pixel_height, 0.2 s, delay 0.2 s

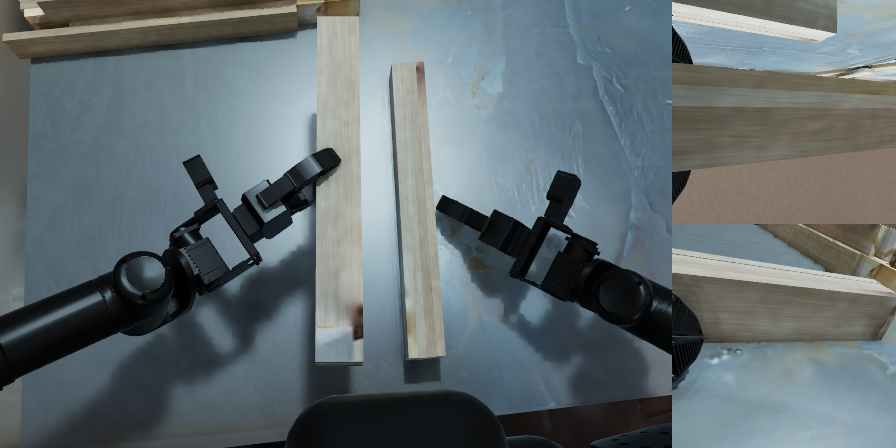R 184 987 306, -69 46 56, 57 82 2, 0. L 0 827 317, 82 0 58, 0 -100 0, 66. Camera 1012, 0 96 27, 100 0 0

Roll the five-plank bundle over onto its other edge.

R445206022499500500500 L336165185500500500459
